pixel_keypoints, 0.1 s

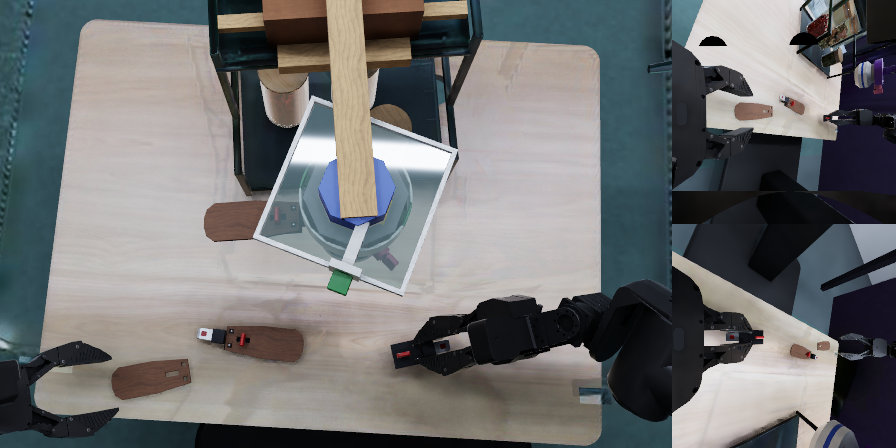R 125 171 1143, -63 28 72, -21 -96 19, 20. L -309 217 1128, 70 0 71, 19 96 -19, 65. Camera 1206, 0 -20 -98

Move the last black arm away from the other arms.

R674647505609689504603663502 L187759500277784501268696500
